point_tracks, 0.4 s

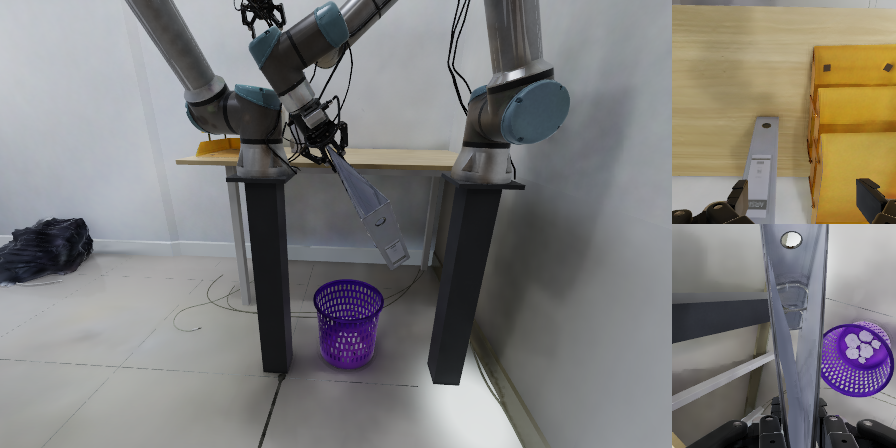R 7 -157 739, 48 67 56, -83 55 5, 27. L -249 -671 1023, 0 65 76, -100 -2 2, 87. Camera 149, 1 -94 -35
0: (314.6, 124.3, 0.671)
1: (346.0, 159.0, 0.738)
2: (331.0, 169.1, 0.740)
10: (260.6, -2.1, 0.932)
11: (252.9, 39.4, 1.024)
12: (282.1, 39.6, 1.021)

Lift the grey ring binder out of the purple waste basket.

0: (296.6, 117.6, 0.600)
1: (333.1, 146.1, 0.685)
2: (328.4, 153.0, 0.685)
10: (260.6, -2.1, 0.932)
11: (252.8, 39.4, 1.024)
12: (282.2, 39.6, 1.021)
